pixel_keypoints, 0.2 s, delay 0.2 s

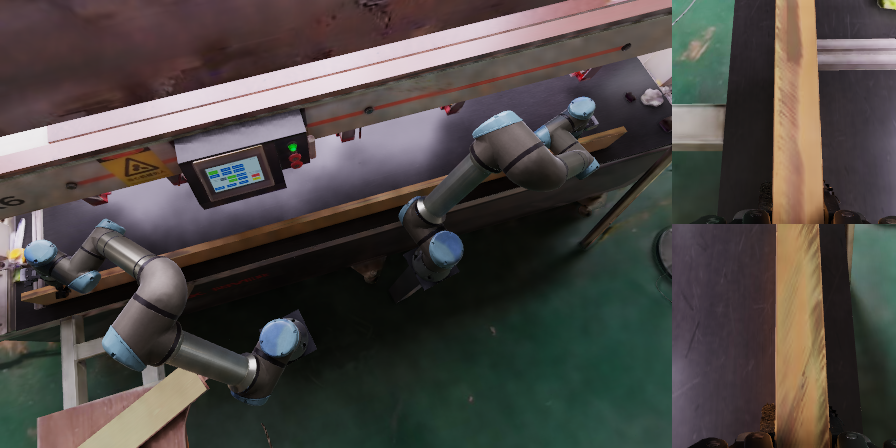R 911 -305 1477, 36 24 90, 28 89 -35, 28. L -954 221 1296, -37 45 82, -28 -89 36, 29. Camera 1387, 0 -33 -94

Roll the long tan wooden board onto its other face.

R732371494725388491727394498 L223582491232593488232602496
